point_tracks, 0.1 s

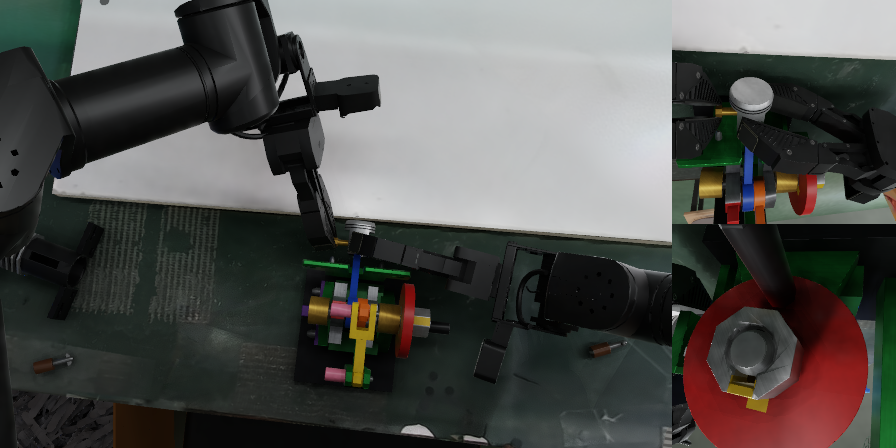R 34 27 864, -93 -24 29, -27 -12 -96, 40. L -15 18 864, 23 80 55, -8 58 -81, 11. Camera 893, 0 -19 -98
0: (452.0, 268.6, 0.830)
1: (367.0, 247.0, 0.893)
2: (356.6, 242.9, 0.836)
10: (300.8, 158.9, 0.798)
11: (323.5, 244.9, 0.851)
12: (325.9, 230.7, 0.877)

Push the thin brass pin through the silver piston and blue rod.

0: (452.0, 268.6, 0.830)
1: (363.7, 245.7, 0.874)
2: (360.2, 244.3, 0.855)
10: (305.8, 159.5, 0.797)
11: (329.3, 242.9, 0.855)
12: (330.7, 233.7, 0.871)
